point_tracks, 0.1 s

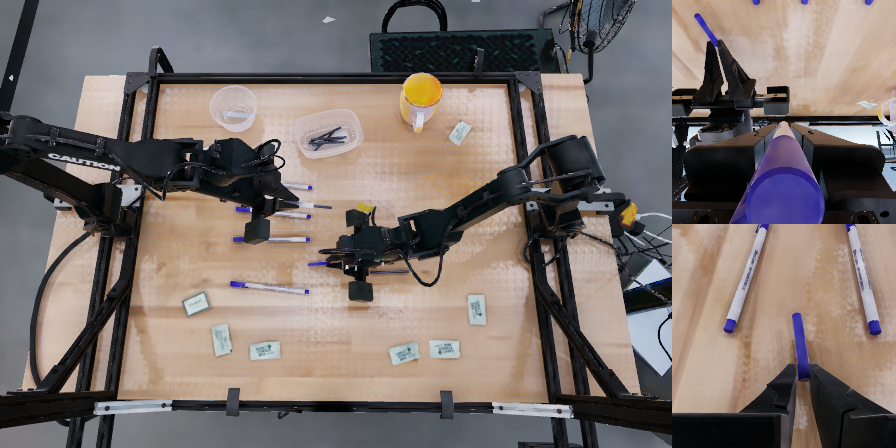R -9 78 963, -76 22 61, -3 -95 31, 7. L -81 -40 874, 76 21 61, 1 -95 30, 8. Camera 972, -1 -31 -95
0: (379.2, 251.0, 0.890)
1: (331.8, 268.1, 0.959)
2: (331.5, 255.4, 0.967)
10: (235.6, 186.3, 0.801)
11: (293.2, 195.6, 0.878)
12: (292.6, 209.6, 0.870)

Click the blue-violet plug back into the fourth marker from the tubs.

0: (381.0, 249.3, 0.888)
1: (332.5, 264.4, 0.956)
2: (332.3, 254.9, 0.962)
10: (235.6, 186.3, 0.801)
11: (293.1, 197.6, 0.877)
12: (292.7, 207.6, 0.871)
